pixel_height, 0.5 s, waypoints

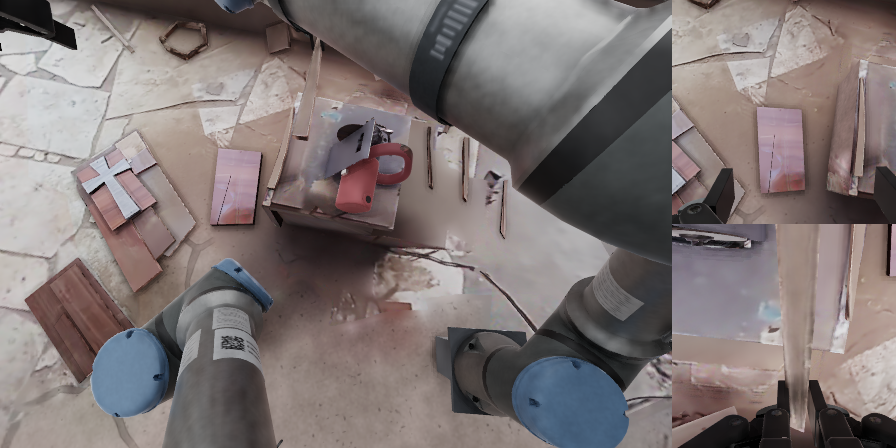R -48 424 516, 1 99 11, -99 0 14, 14. L -350 231 292, 4 87 48, 100 -3 -4, 87. Camera 841, -3 96 29, 100 3 0

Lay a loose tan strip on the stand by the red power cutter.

R316044416500506500486
